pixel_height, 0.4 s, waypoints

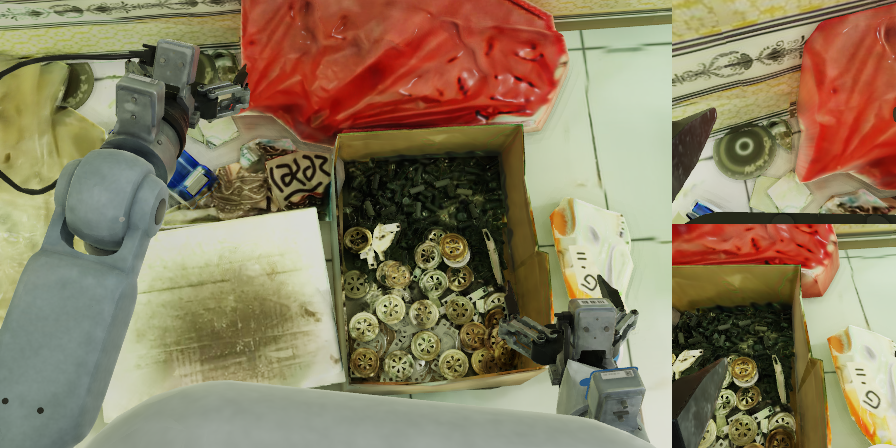R 248 962 180, -3 58 81, 100 -2 6, 101. L -159 960 455, 18 59 78, 97 1 -23, 101. Camera 1178, 0 97 25, 100 0 0

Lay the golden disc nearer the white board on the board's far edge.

R519273202478504502482 L199066204489517511484
